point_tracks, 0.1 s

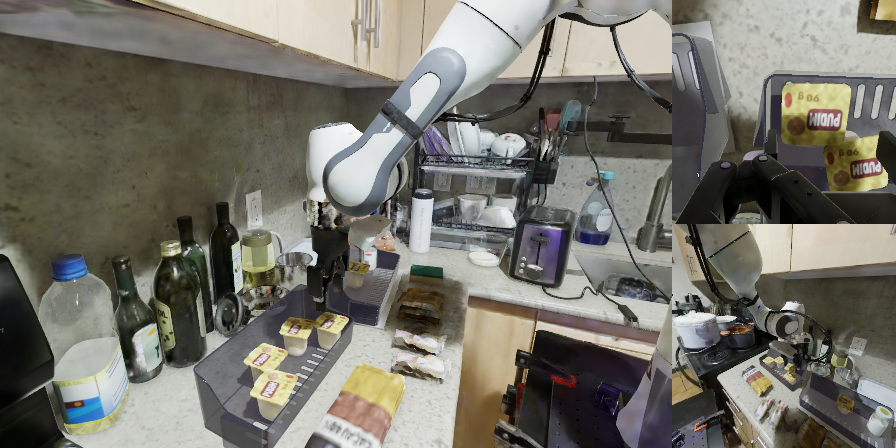R -13 156 725, -1 95 31, -42 28 -86, 73. Camera 487, 1 -95 -31
0: (329.9, 245.4, 0.687)
1: (339.2, 289.8, 0.765)
2: (319.2, 311.1, 0.685)

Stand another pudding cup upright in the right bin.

0: (328.4, 261.9, 0.703)
1: (334.8, 303.0, 0.784)
2: (316.6, 325.7, 0.702)
